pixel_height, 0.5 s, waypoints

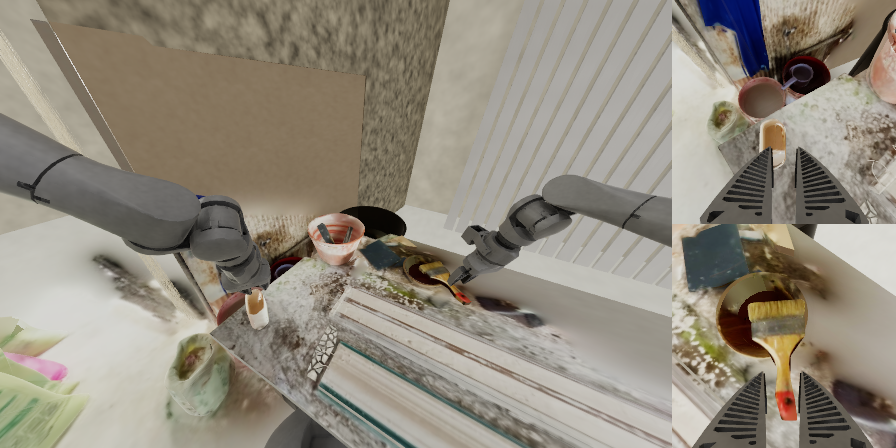R 435 539 468, -5 96 27, 98 0 19, 45. L -230 468 377, -16 91 39, 93 0 38, 31. Base. Camera 638, 0 54 84, 100 -1 0

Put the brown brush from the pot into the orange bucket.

R454287063501502500499 L257288170500500500501 B500500500
